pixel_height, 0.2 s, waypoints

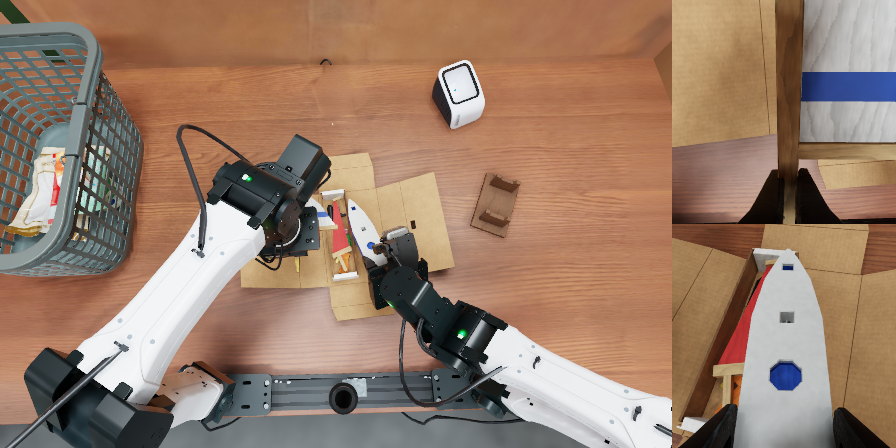R 78 698 172, -35 64 69, 93 12 36, 44. L -67 622 179, 7 100 6, 99 -8 8, 7. Camera 793, 0 95 33, 100 0 0

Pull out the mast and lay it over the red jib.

R377249074517530491456 L291240164499496508493
